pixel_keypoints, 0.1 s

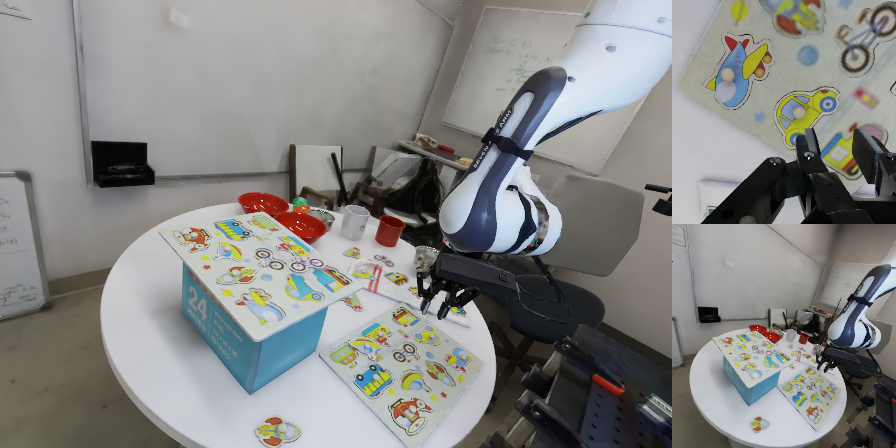R 208 187 700, -23 87 44, -96 -28 5, 31. Camera 485, 24 -88 -42

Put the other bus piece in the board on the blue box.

R626552537614625526594613534
